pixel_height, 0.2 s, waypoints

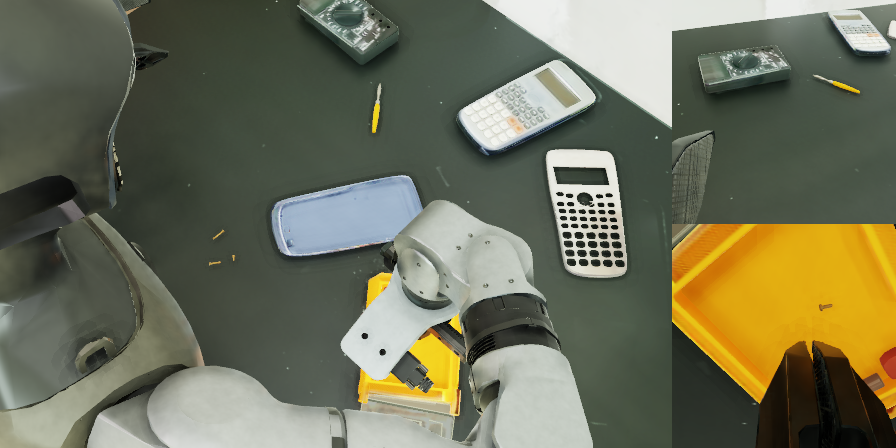R 81 664 249, -1 100 -1, -72 0 69, 1. L -191 544 533, 91 28 31, 35 -8 -94, 82. Camera 695, 0 88 48, 100 0 0

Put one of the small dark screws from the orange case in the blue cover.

R416323034500495500499 L148024151500500500500
